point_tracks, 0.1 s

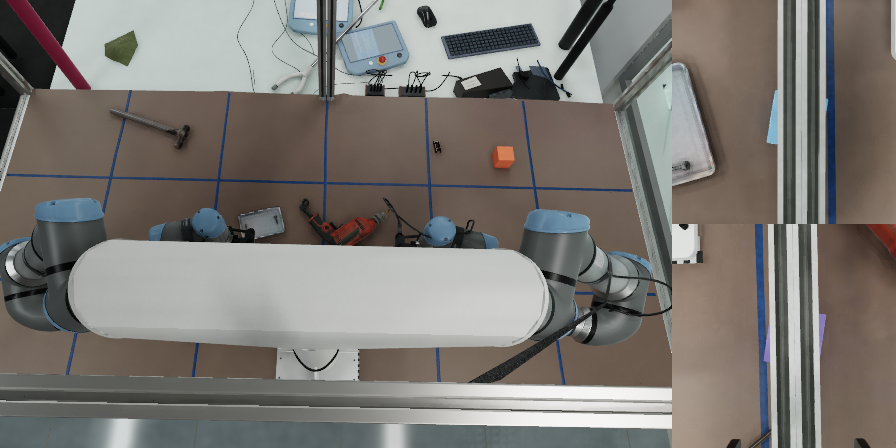R 265 128 1504, -2 36 93, 3 -93 36, 75. L -335 107 1499, -1 36 93, -3 93 -36, 75. Camera 1598, 2 -36 -93
0: (426.0, 252.5, 1.392)
1: (419.0, 278.4, 1.487)
2: (418.1, 249.8, 1.521)
10: (223.3, 245.4, 1.388)
11: (229.5, 271.9, 1.482)
12: (232.8, 243.4, 1.517)

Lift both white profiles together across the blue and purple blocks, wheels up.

done
